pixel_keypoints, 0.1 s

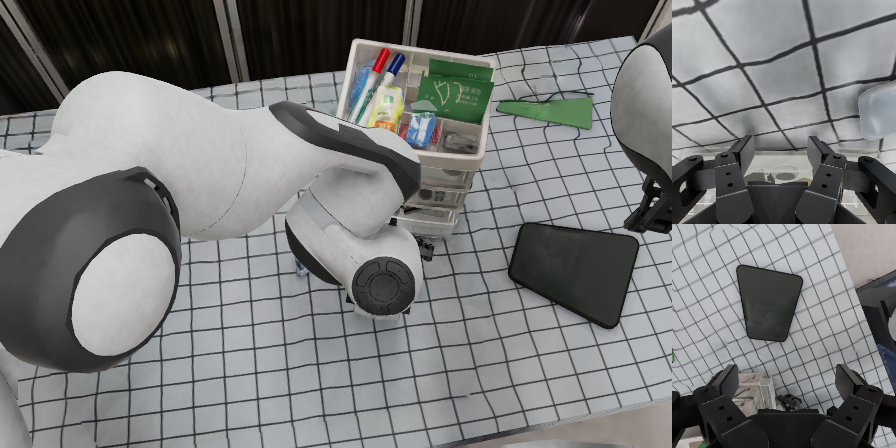R 332 -39 639, 1 43 90, -26 87 -42, 85. L 87 19 948, 11 -15 98, -98 -18 8, 50. Camera 880, 0 -45 -89

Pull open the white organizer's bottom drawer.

R855353501 L550542492530514493575526493
